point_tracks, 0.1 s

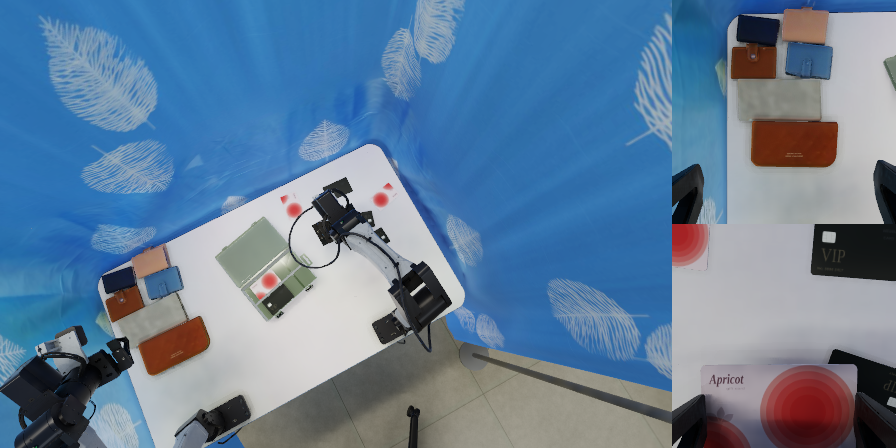R -3 -2 1144, -13 -5 99, 86 -50 9, 84. L -509 282 834, -21 -21 95, 88 -46 9, 98. Camera 1192, -1 -23 -97
0: (340.5, 225.6, 1.026)
1: (319.8, 232.1, 1.140)
2: (349.8, 214.8, 1.149)
10: (78.7, 387.4, 0.720)
11: (127.7, 340.0, 0.840)
12: (76.7, 366.7, 0.829)

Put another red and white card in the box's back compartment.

0: (315.9, 234.6, 0.983)
1: (298.6, 243.8, 1.097)
2: (328.2, 225.0, 1.107)
10: (78.7, 387.4, 0.719)
11: (127.6, 340.0, 0.839)
12: (76.6, 366.7, 0.828)
